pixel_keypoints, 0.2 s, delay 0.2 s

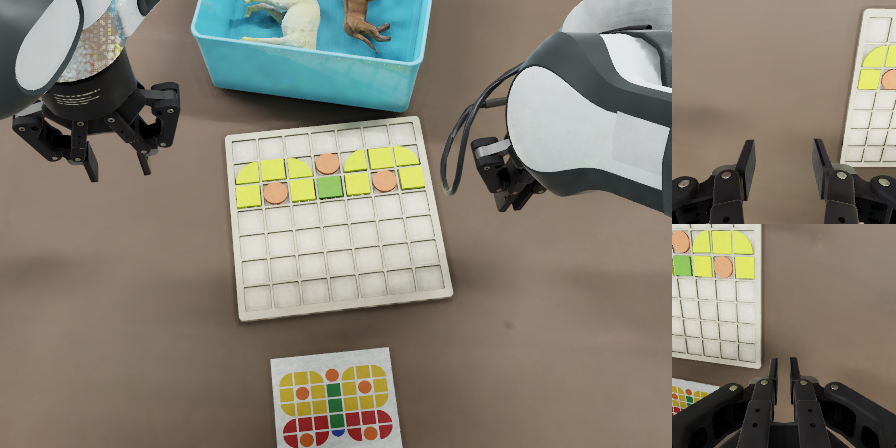R 165 -26 866, -20 47 86, 97 -5 25, 13. L -198 -54 842, 1 50 87, 99 -12 5, 45. Camera 860, 0 -46 -89

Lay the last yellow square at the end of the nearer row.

R808219442728352455804340452 L169306432254418445173434443
